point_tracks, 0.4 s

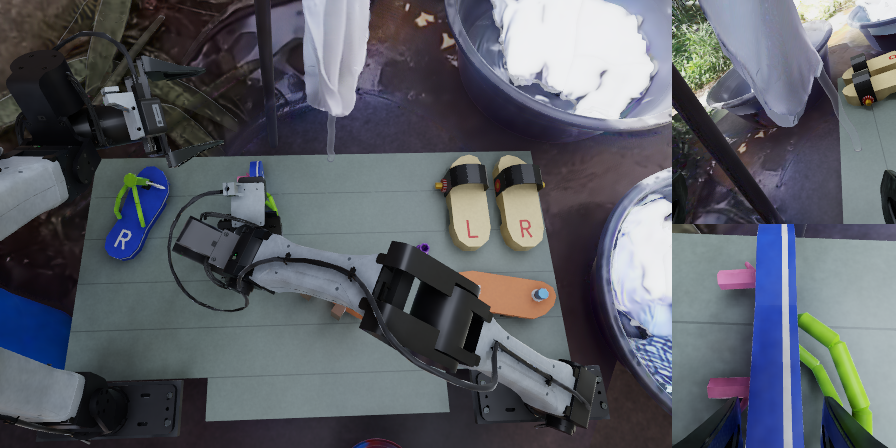R -145 -13 789, -5 -42 91, 100 -7 3, 40. L -186 -164 607, 94 -25 23, 21 96 19, 98. Camera 883, 2 -31 -95
0: (248.4, 247.6, 0.680)
1: (240.6, 218.2, 0.788)
2: (273.5, 216.0, 0.790)
10: (114.3, 124.1, 0.579)
11: (215.2, 148.9, 0.618)
12: (193.1, 64.7, 0.596)

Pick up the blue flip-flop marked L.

0: (248.3, 245.9, 0.681)
1: (239.5, 217.4, 0.789)
2: (272.3, 215.2, 0.792)
10: (114.4, 124.2, 0.579)
11: (215.3, 149.1, 0.618)
12: (193.2, 64.5, 0.596)
